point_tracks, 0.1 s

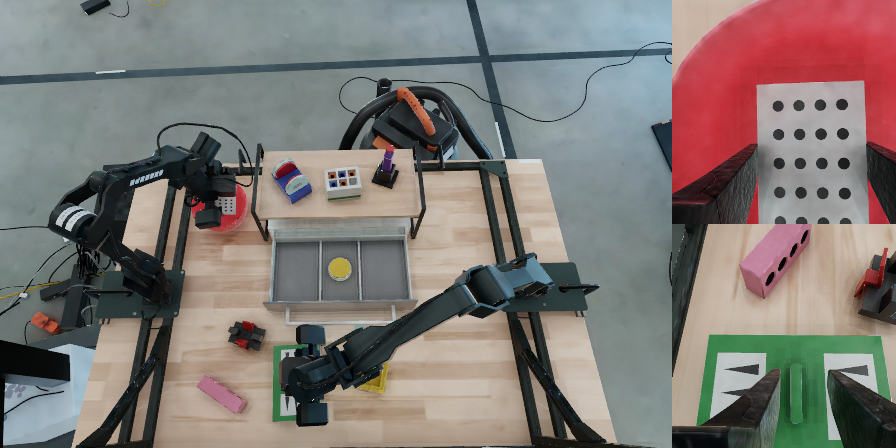R -89 324 847, -60 38 71, -5 -90 44, 25. L -319 -53 1104, 17 36 92, 9 92 -38, 56. Camera 1029, -3 -43 -90
0: (327.0, 370.6, 0.762)
1: (293.8, 389.0, 0.837)
2: (293.8, 366.2, 0.857)
10: (199.2, 185.2, 0.994)
11: (219.9, 217.3, 1.090)
12: (220.3, 192.5, 1.118)

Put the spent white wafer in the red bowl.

0: (327.1, 370.6, 0.763)
1: (293.9, 389.1, 0.837)
2: (293.9, 365.9, 0.857)
10: (200.4, 186.5, 1.000)
11: (220.8, 211.6, 1.104)
12: (221.0, 200.2, 1.117)
